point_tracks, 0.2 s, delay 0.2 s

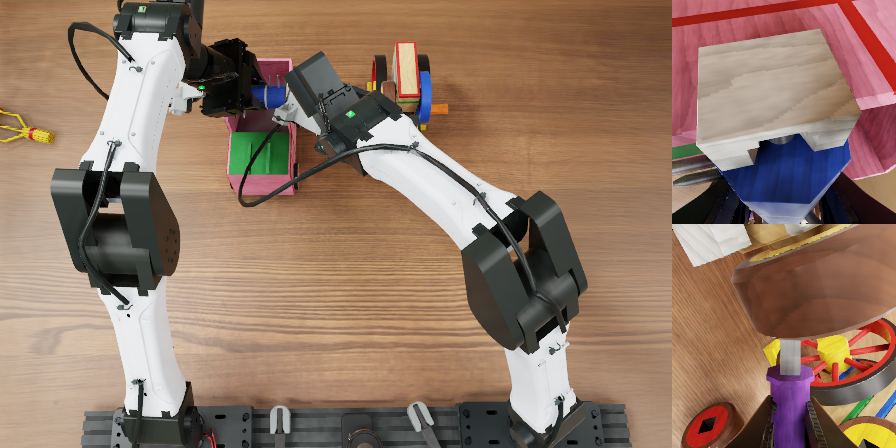R 22 -163 874, 7 -30 95, 36 -88 -30, 15. L -117 -196 870, 51 11 85, 1 -99 13, 34. Camera 905, -1 -32 -95
0: (346.6, 128.2, 0.760)
1: (346.5, 128.3, 0.879)
2: (354.8, 106.7, 0.869)
10: (204.3, 68.8, 0.768)
11: (260.2, 79.0, 0.874)
12: (259.3, 113.2, 0.867)

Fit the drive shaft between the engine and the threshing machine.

0: (341.4, 120.6, 0.750)
1: (342.8, 114.3, 0.866)
2: (347.5, 101.8, 0.860)
10: (204.1, 68.8, 0.768)
11: (259.7, 89.7, 0.871)
12: (259.4, 102.3, 0.869)
